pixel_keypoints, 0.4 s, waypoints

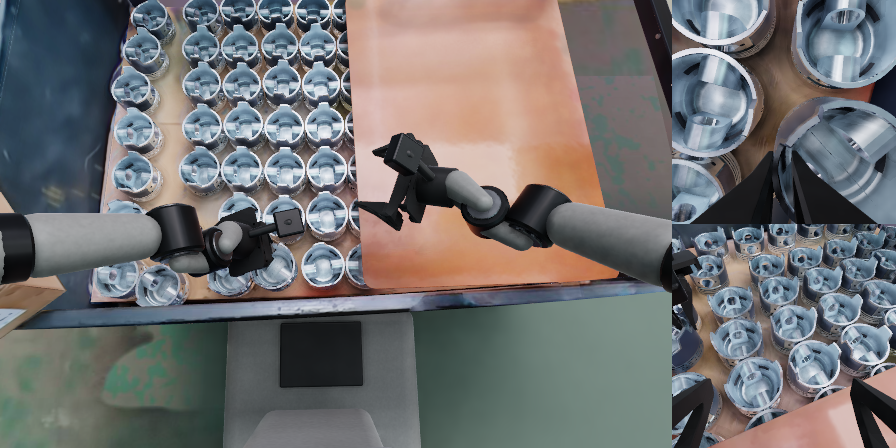R 56 -72 623, -81 -16 56, 33 -92 22, 89. L -123 43 713, 32 17 93, 25 93 -26, 11. Camera 810, 2 -23 -97

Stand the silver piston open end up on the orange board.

R579442511496471494519380494 L382464384427490408422475404
